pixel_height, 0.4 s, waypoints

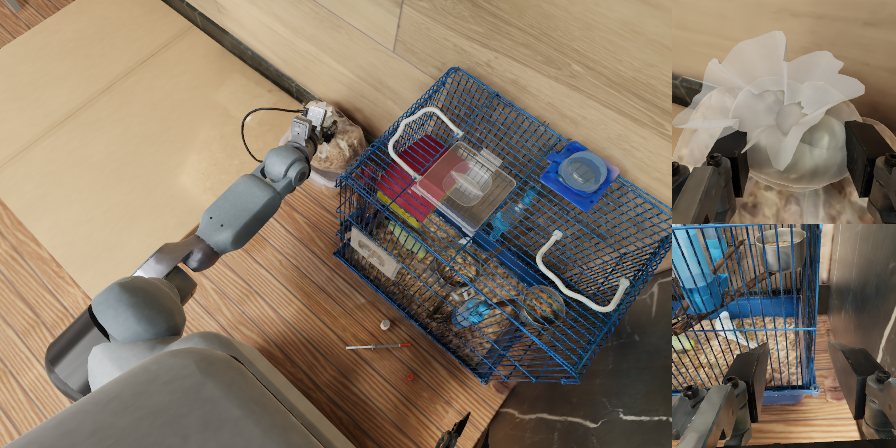R 265 837 -79, 60 42 68, 75 0 -66, 41. L -24 944 693, 31 49 82, 94 0 -35, 48. Camera 1197, 0 93 36, 100 0 0

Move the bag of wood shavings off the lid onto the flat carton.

R476425359500500500499 L327116264500500500455
